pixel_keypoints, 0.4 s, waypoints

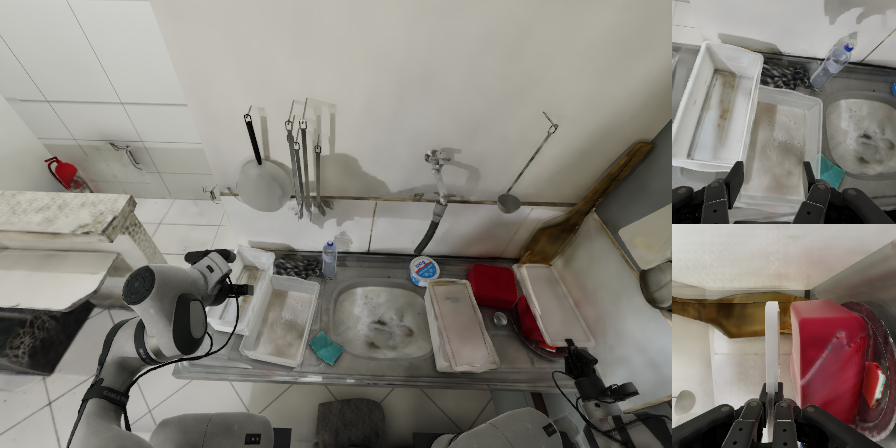R 779 399 1042, 1 -73 68, -3 68 73, 9. L -270 192 878, 22 24 95, 97 -9 -21, 59. Camera 1162, 1 -65 -76

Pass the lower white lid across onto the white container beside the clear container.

R745733430711677427708680421 L398605598443603538430609568
